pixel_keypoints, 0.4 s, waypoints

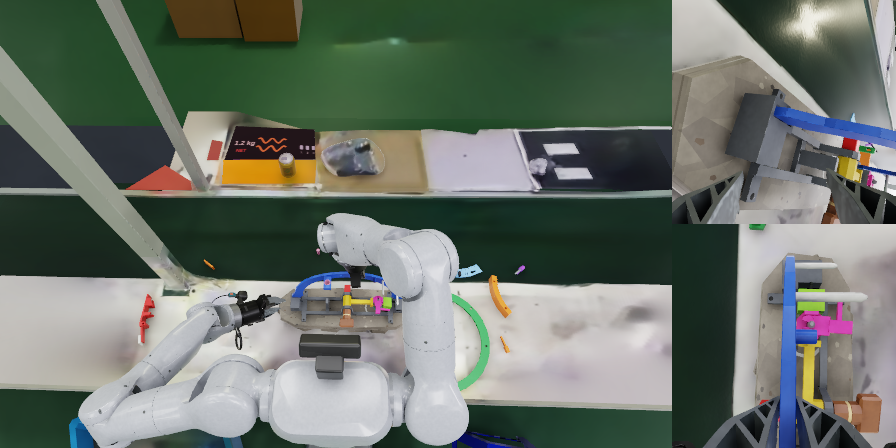R 78 153 1176, 28 52 81, -2 85 -53, 7. L -176 264 1266, 75 -5 66, 46 -68 -58, 45. Camera 1317, -2 -53 -85

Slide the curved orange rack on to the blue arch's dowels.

R516550500526568503526587497 L412634500450613498441632502
